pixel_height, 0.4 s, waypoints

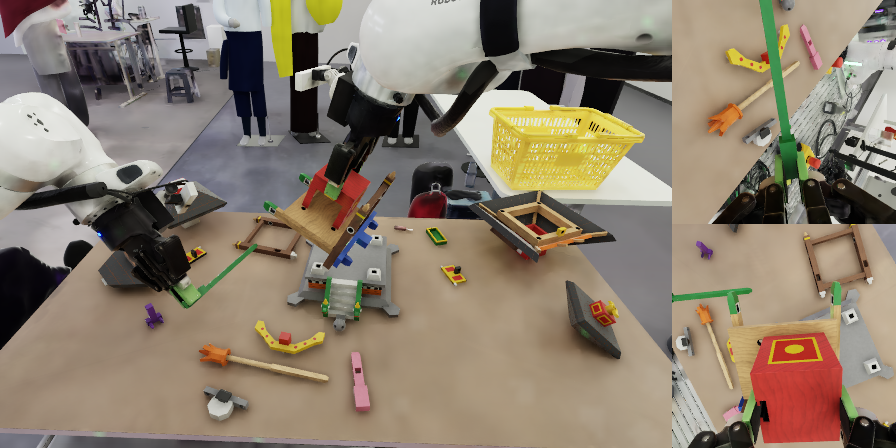R 16 296 542, -29 95 15, 45 0 90, 69. L -217 418 398, 62 71 -34, 65 -70 -28, 14. Camera 577, 1 57 82, 100 -2 0

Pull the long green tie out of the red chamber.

R342183281500500500460 L196300085524497552486
